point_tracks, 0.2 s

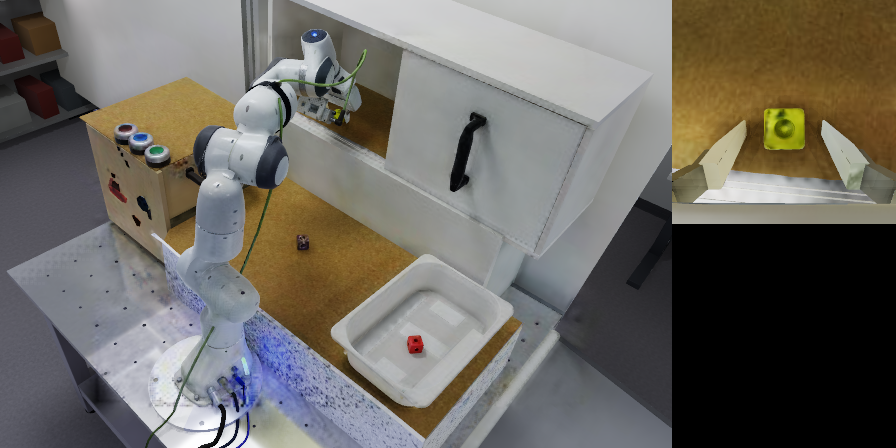R 4 -345 1800, 19 48 86, 81 42 -41, 74. Camera 1177, 6 -76 -65
0: (329.9, 89.8, 1.697)
1: (325.5, 110.6, 1.819)
2: (349.5, 120.7, 1.780)

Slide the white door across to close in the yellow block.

0: (324.3, 88.7, 1.673)
1: (319.6, 109.3, 1.797)
2: (345.2, 120.2, 1.756)
